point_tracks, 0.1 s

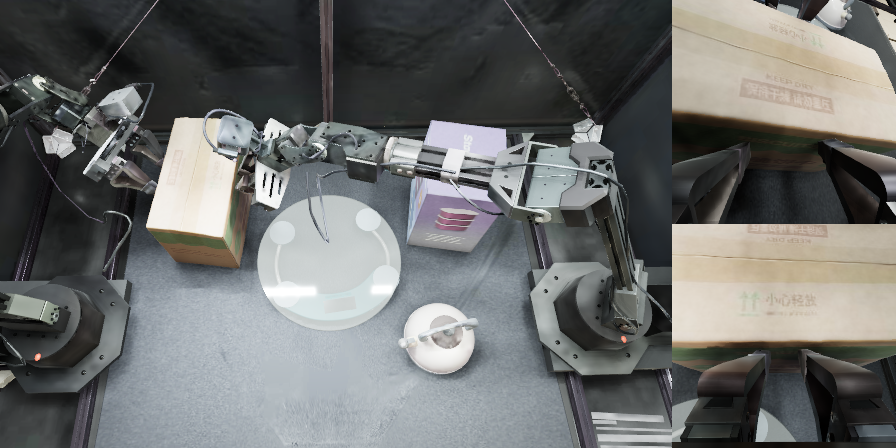R -170 -76 800, -72 18 67, 9 -93 34, 21. L -311 -83 803, 68 55 49, -6 71 -70, 53. Camera 851, 1 -41 -91
0: (283.4, 163.2, 0.720)
1: (238.4, 192.0, 0.793)
2: (242.1, 171.0, 0.807)
10: (98.6, 133.7, 0.744)
11: (154.5, 190.7, 0.777)
12: (168.3, 164.6, 0.829)

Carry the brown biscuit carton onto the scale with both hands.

0: (285.1, 156.4, 0.657)
1: (231.0, 186.9, 0.724)
2: (234.9, 163.4, 0.738)
10: (107.4, 121.1, 0.699)
11: (166.1, 182.0, 0.726)
12: (183.1, 153.8, 0.775)
